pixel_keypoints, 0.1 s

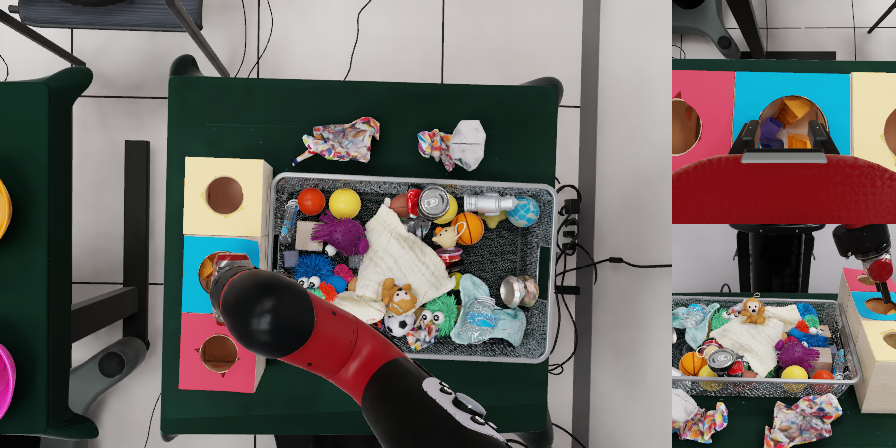R -188 94 849, -44 -1 90, 1 -100 -1, 45. Camera 1031, 1 1 -100

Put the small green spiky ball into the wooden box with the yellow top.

R405602497384619498385555497
